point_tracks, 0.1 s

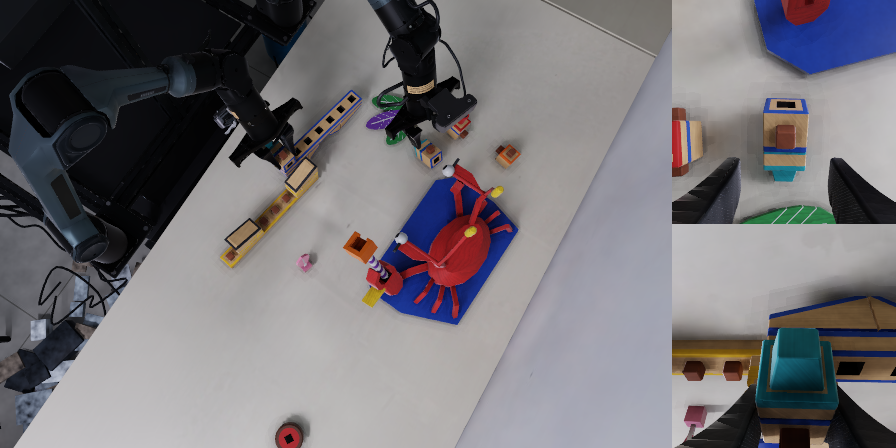R -105 -132 934, 35 51 78, 70 -70 15, 32. L 177 -176 937, 25 50 83, -78 61 -13, 51. Camera 964, 0 -21 -98
0: (251.9, 113.0, 0.840)
1: (272.5, 165.0, 0.930)
2: (291.6, 146.6, 0.938)
10: (420.3, 88.2, 0.837)
11: (413.1, 144.1, 0.932)
12: (440.4, 122.7, 0.942)

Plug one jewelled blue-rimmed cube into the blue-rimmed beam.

0: (251.9, 113.0, 0.840)
1: (270.4, 166.9, 0.930)
2: (293.6, 144.8, 0.939)
10: (421.2, 94.8, 0.850)
11: (413.9, 149.4, 0.945)
12: (441.3, 128.2, 0.954)
